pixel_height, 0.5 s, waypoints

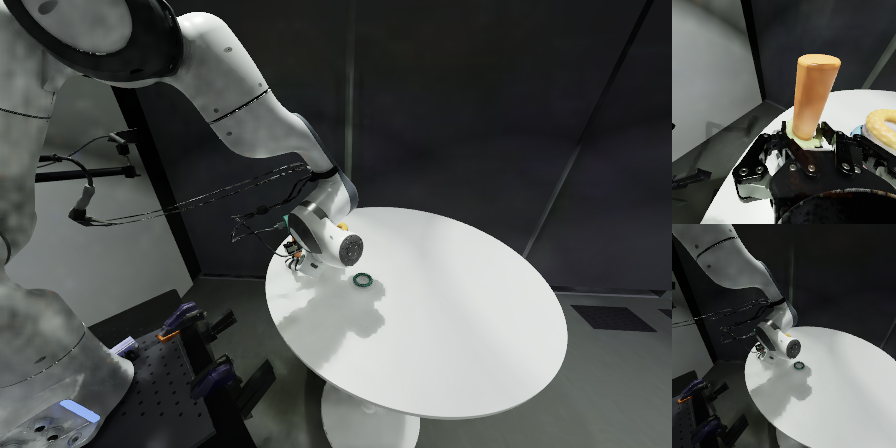R -137 428 652, -49 42 76, 85 1 53, 62. Camera 513, -1 49 87, 100 2 0

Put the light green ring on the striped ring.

R300247062500500500488
